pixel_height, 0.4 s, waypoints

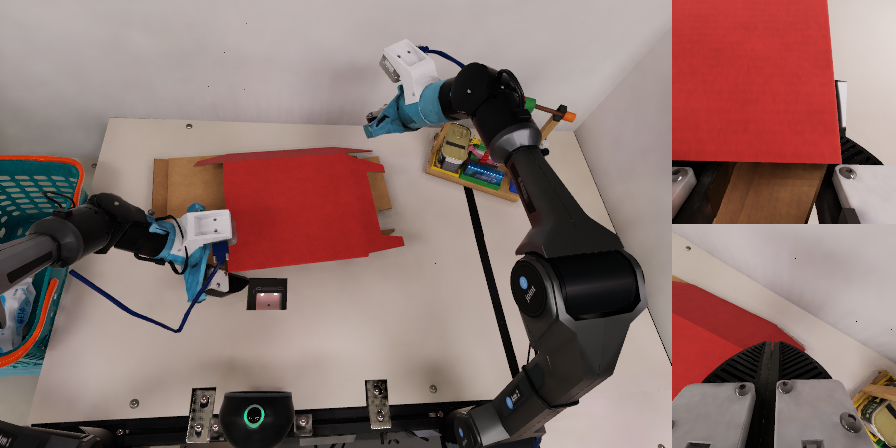R 128 528 503, -38 77 51, 80 -1 60, 0. L -102 675 276, 64 76 10, 16 0 -99, 53. Camera 711, 9 88 47, 99 -10 0

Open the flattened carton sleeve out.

R377117183 L236250058503500501467
